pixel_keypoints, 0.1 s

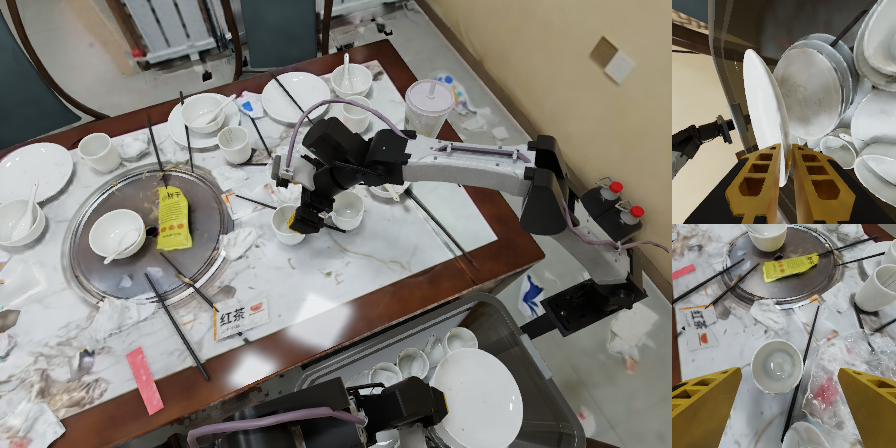R -84 -46 788, -70 31 64, 3 -88 47, 94. L 193 345 739, 77 21 61, -63 44 64, 9. Camera 1100, 0 -47 -88

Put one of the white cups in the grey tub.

R498436498454507498458435497 L562778488603772480611770486
